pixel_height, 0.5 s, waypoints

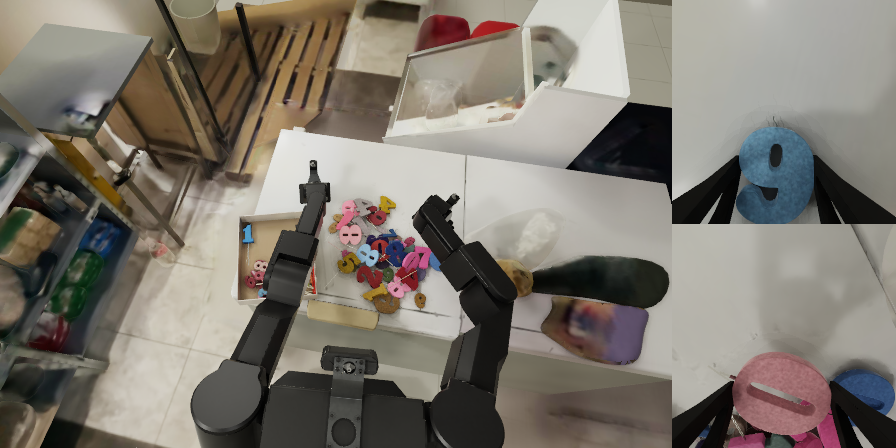R 318 1082 551, 12 99 11, 69 0 -73, 71. L -66 1119 709, -7 86 51, 100 3 9, 56. Camera 1140, 1 89 47, 100 -1 0

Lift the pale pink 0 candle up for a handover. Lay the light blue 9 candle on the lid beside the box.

R426229068512493509494 L318195022498501497515
